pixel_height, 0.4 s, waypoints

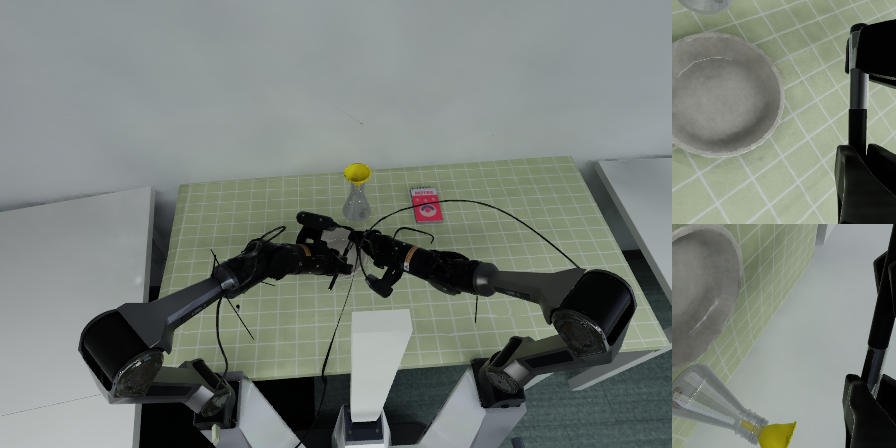R 24 738 466, -75 32 57, -45 -89 -10, 9. L -12 751 418, 54 75 38, 81 -33 -49, 8. Camera 930, -2 82 56, 100 3 0

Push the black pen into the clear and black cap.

R354240194501496500494 L340260179500500500494
